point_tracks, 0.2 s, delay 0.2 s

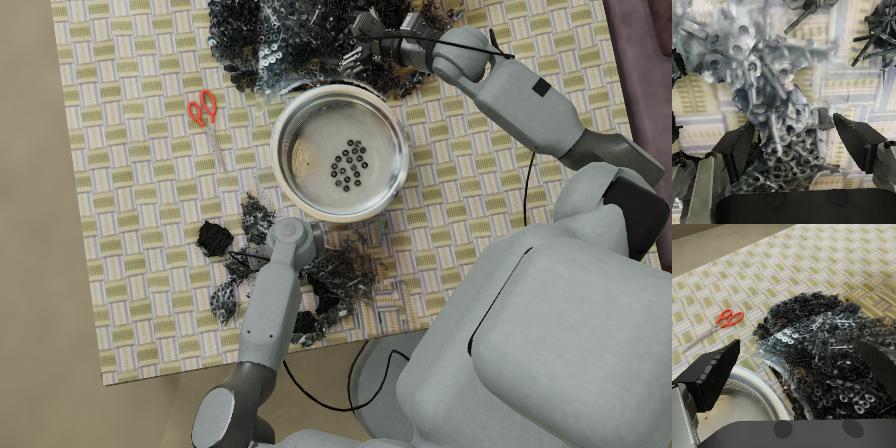R -9 -378 1295, -75 -28 60, 45 -88 14, 100. L -91 90 1469, 0 18 98, -20 -96 18, 71. Camera 1482, 1 -15 -99
0: (378.3, 44.4, 1.223)
1: (318.2, 62.7, 1.286)
2: (344.7, 12.8, 1.304)
10: (293.1, 256.4, 1.351)
11: (292.6, 244.2, 1.477)
12: (300.1, 282.5, 1.461)

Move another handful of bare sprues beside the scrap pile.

0: (378.3, 44.4, 1.223)
1: (318.2, 62.6, 1.286)
2: (344.8, 12.7, 1.304)
10: (292.8, 255.7, 1.339)
11: (292.8, 245.8, 1.464)
12: (299.5, 279.5, 1.450)
